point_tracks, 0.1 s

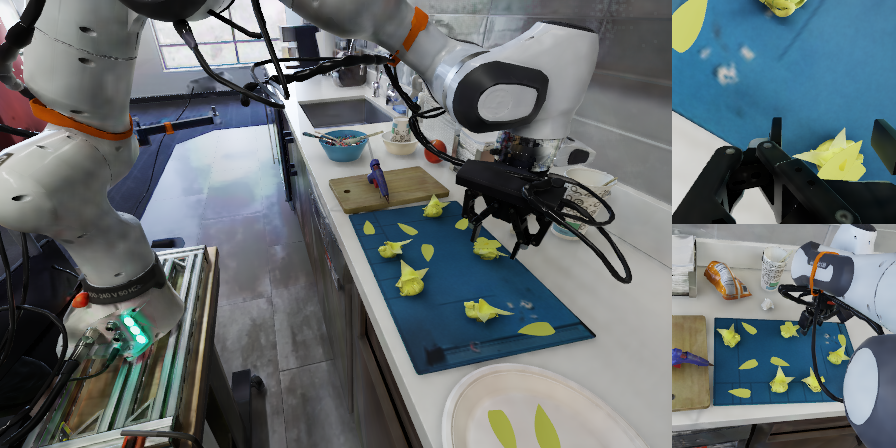R 288 40 599, 2 82 57, -72 -39 57, 69. Camera 451, -4 -83 -55
0: (513.3, 187.7, 0.531)
1: (519.4, 256.7, 0.574)
2: (470.7, 236.1, 0.625)

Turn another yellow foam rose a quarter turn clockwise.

0: (508.8, 198.0, 0.506)
1: (519.1, 265.9, 0.554)
2: (464.5, 251.4, 0.591)
